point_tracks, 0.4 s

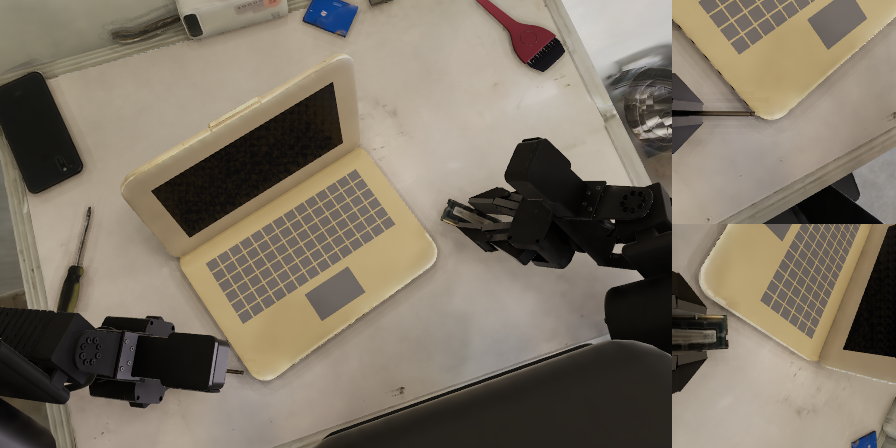R 169 -7 725, -58 -6 81, 44 -87 24, 28. L -164 160 682, 35 29 89, -10 96 -27, 4. Camera 756, 0 -27 -96
0: (567.3, 225.1, 0.628)
1: (470.3, 235.9, 0.720)
2: (485.6, 201.3, 0.731)
10: (118.0, 357.1, 0.575)
11: (188.3, 377.9, 0.679)
12: (191.8, 355.9, 0.685)

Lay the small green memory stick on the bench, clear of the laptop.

0: (599.5, 226.2, 0.631)
1: (500.3, 231.2, 0.725)
2: (514.7, 202.1, 0.734)
10: (84.5, 381.6, 0.571)
11: (160.4, 394.9, 0.676)
12: (162.8, 376.4, 0.682)
